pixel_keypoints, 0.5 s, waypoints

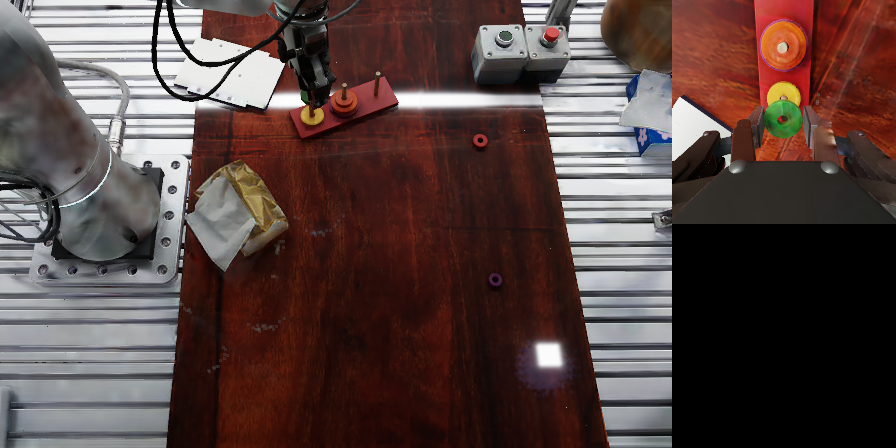R -39 -209 912, 2 37 93, 39 85 -35, 35. Camera 847, 0 -38 -93

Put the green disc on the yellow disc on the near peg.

R469238511470304502475319516
